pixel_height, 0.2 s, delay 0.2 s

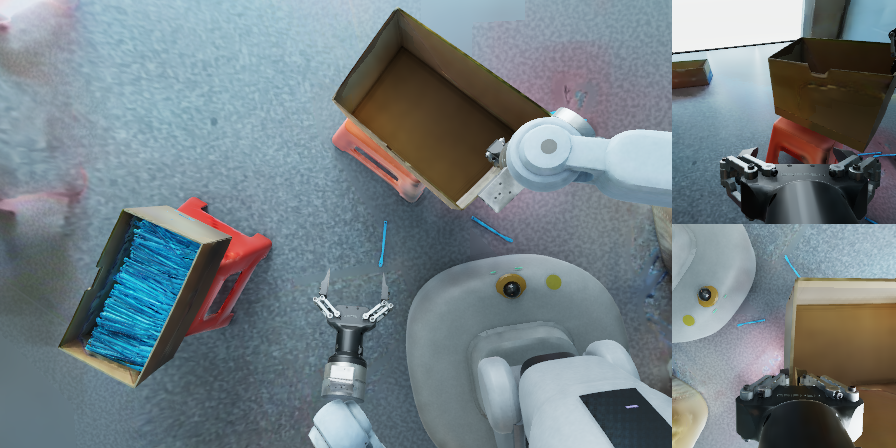R 216 971 8, 3 100 -3, -74 4 67, 8. L -53 958 -193, 5 58 81, 100 -1 -6, 104. Camera 1515, -10 99 -11, 100 10 0

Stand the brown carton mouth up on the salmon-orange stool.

R515161557496508494492
